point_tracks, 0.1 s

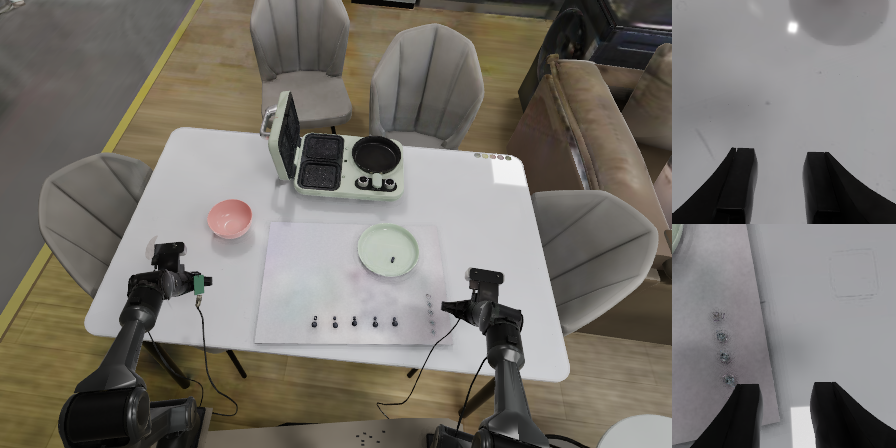R 318 201 939, 8 12 99, 98 17 -10, 24. L -364 139 963, -7 10 99, 100 -5 7, 23. Camera 1029, 3 -56 -83
0: (485.6, 314.5, 0.820)
1: (461.3, 307.2, 0.941)
2: (480.3, 310.7, 0.937)
10: (168.6, 283.8, 0.844)
11: (195.0, 280.8, 0.965)
12: (176.7, 281.9, 0.962)

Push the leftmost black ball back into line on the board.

0: (485.8, 311.2, 0.828)
1: (461.7, 303.5, 0.949)
2: (480.0, 307.1, 0.945)
10: (168.6, 283.9, 0.844)
11: (195.0, 280.8, 0.965)
12: (176.7, 281.9, 0.962)
